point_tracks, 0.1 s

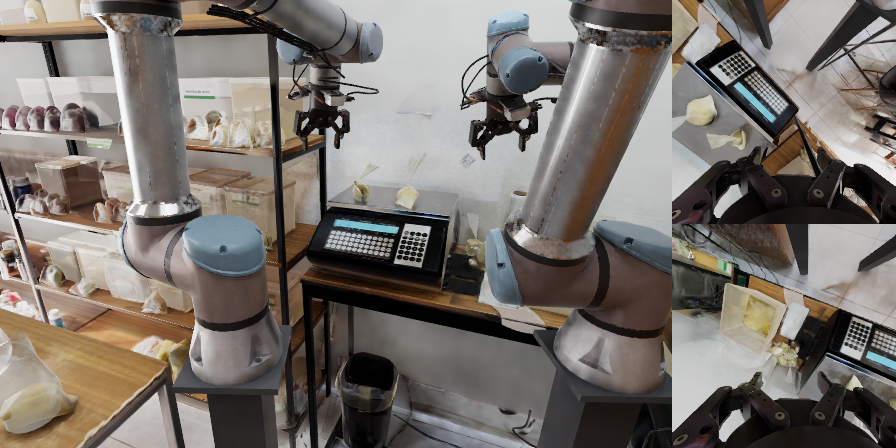R 408 -173 980, 23 71 66, -97 20 13, 88. L -42 -204 1085, -8 85 52, -92 14 -37, 87. Camera 578, 0 -93 -37
0: (503.8, 109.9, 0.901)
1: (524.2, 149.0, 0.973)
2: (479.4, 158.7, 0.987)
10: (323.5, 104.8, 1.023)
11: (302.0, 150.5, 1.065)
12: (338.7, 147.8, 1.105)

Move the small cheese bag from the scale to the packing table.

0: (533.5, 103.1, 0.860)
1: (552.5, 144.4, 0.932)
2: (505.4, 154.7, 0.946)
10: (353.1, 107.5, 1.099)
11: (334.7, 149.9, 1.153)
12: (369.1, 149.2, 1.161)
